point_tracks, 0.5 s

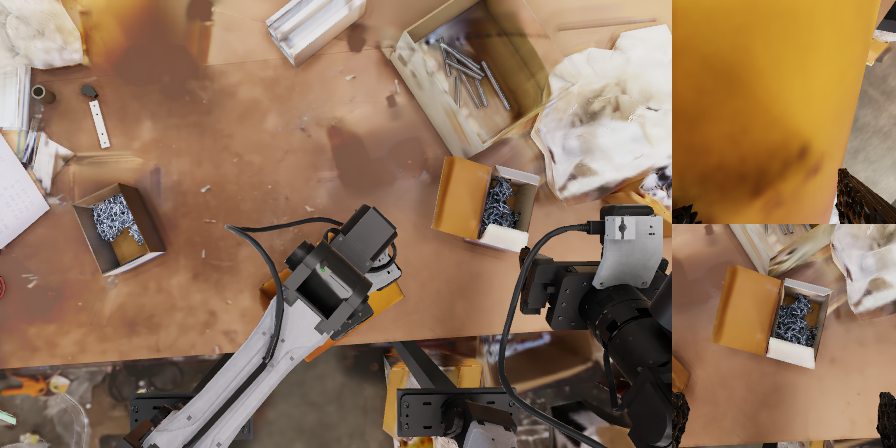R 264 39 555, -3 -45 89, 100 0 4, 94. L 2 118 720, 10 30 95, 56 77 -30, 55. Camera 857, 3 -4 -100
0: (625.8, 324.5, 0.448)
1: (517.4, 258.0, 0.553)
2: (615.1, 257.9, 0.558)
10: (328.3, 289.7, 0.606)
11: (351.8, 324.4, 0.709)
12: (323.5, 283.0, 0.731)

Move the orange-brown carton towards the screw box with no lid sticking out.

10: (364.6, 342.6, 0.613)
11: (373.4, 346.9, 0.730)
12: (350.1, 315.9, 0.735)
